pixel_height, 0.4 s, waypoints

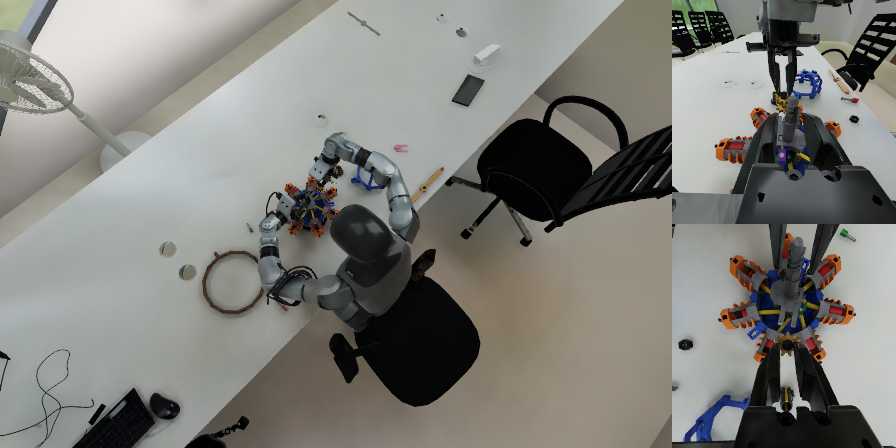R -60 1107 506, -29 86 -41, -82 -1 57, 13. L -112 1090 438, 68 24 69, 71 -1 -70, 26. Camera 1235, -1 95 30, 100 1 0

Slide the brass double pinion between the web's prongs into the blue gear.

R321183129500500500487 L306199145500500500497
